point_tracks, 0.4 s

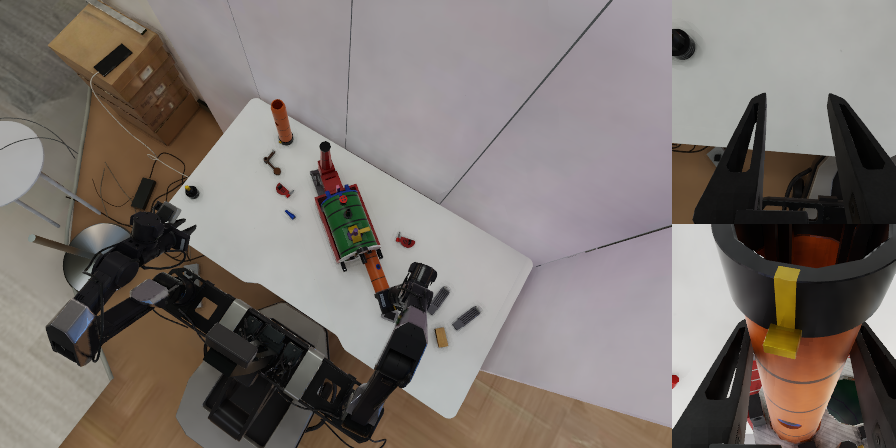R 151 217 1223, -33 8 94, -91 24 -34, 48. L -414 3 1091, 31 -38 87, 88 45 -12, 34. Camera 1323, 0 -26 -97
0: (402.8, 296.8, 1.110)
1: (393.5, 290.1, 1.235)
2: (374.6, 296.6, 1.212)
10: (156.9, 243.3, 0.986)
11: (195.6, 229.3, 1.087)
12: (179.2, 220.5, 1.094)

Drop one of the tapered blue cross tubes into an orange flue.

0: (401.3, 293.0, 1.112)
1: (386.0, 288.7, 1.229)
2: (379.6, 291.0, 1.221)
10: (157.0, 243.2, 0.986)
11: (195.9, 229.4, 1.087)
12: (179.1, 220.3, 1.094)
